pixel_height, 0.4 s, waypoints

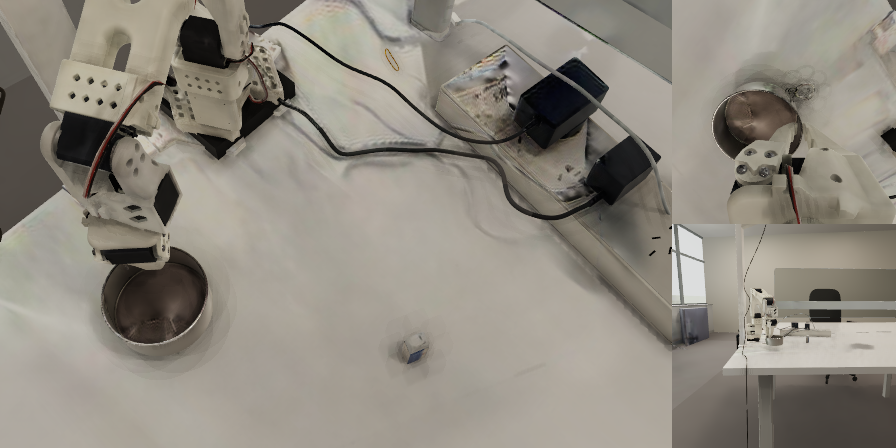R -133 482 210, 2 100 2, -5 -2 100, 3. Camera 530, 0 89 46, 100 0 0

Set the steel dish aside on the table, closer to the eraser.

R241258049501473501497
